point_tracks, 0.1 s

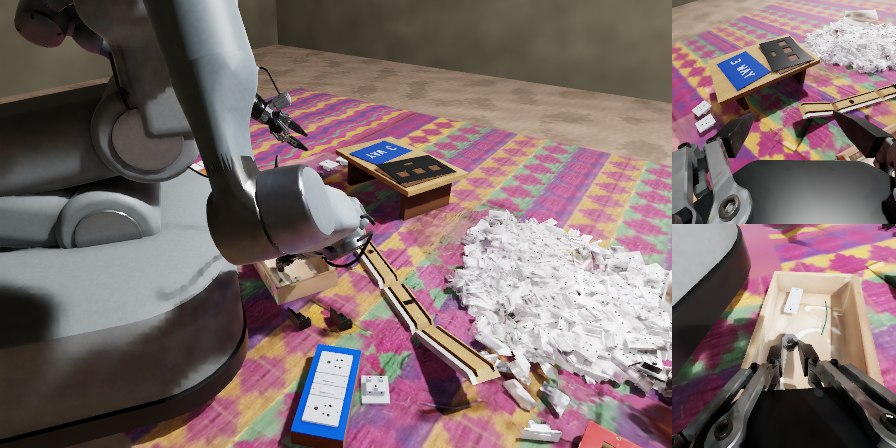R -129 92 1068, -46 33 83, 77 -32 55, 21. L -79 -223 1236, 80 48 37, 6 54 -84, 101. Camera 663, 0 -86 -51
0: (301.6, 248.3, 0.969)
1: (274.4, 266.1, 1.057)
2: (288.9, 259.6, 1.080)
10: (270.4, 118.2, 1.192)
11: (307.7, 151.8, 1.185)
12: (307.3, 134.7, 1.287)

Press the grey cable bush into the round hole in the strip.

0: (301.8, 236.4, 0.954)
1: (278.0, 253.7, 1.048)
2: (285.2, 250.6, 1.059)
